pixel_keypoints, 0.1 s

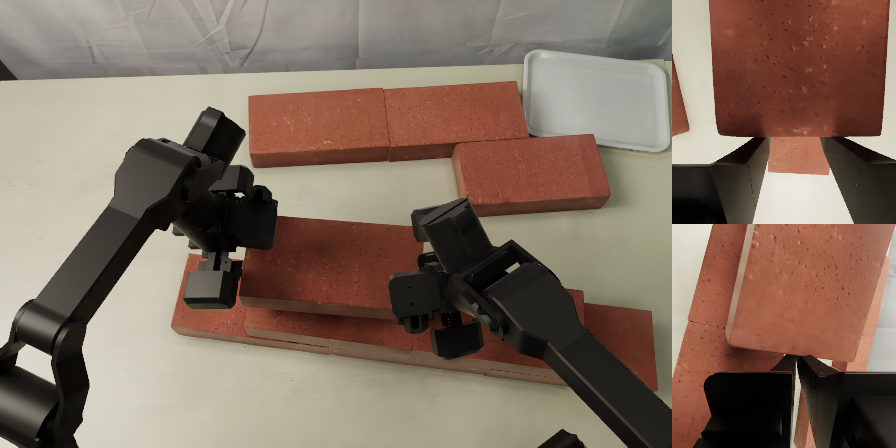R 122 67 857, -24 -4 97, -17 -98 -8, 2. L -129 43 863, 25 42 87, -8 91 -41, 44. Camera 975, 0 -41 -91

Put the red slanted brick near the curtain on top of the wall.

R639601494599595495597567494 L381495497415587496423516498
